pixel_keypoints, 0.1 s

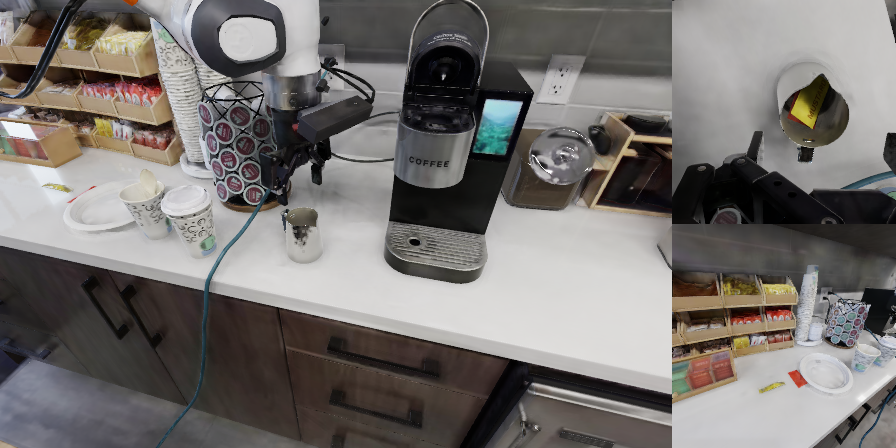R -66 -56 617, 1 79 61, -63 47 -61, 88. Camera 478, 0 -79 -61

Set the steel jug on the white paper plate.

R460369509484443508444479508
